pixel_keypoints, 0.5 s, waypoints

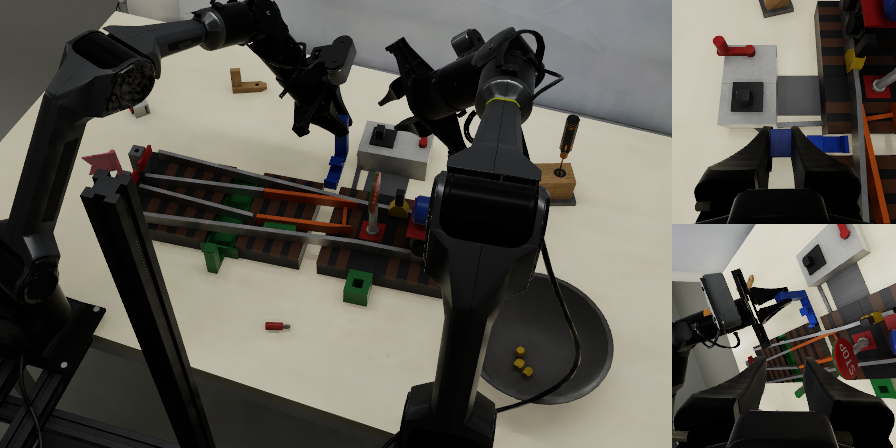R 82 -151 1029, -49 10 87, 50 84 19, 32. L 9 -158 1224, 60 60 52, -24 76 -60, 16. Camera 960, 0 -63 -78

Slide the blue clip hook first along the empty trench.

R616299500552310501569355500 L460301517504385519507372511
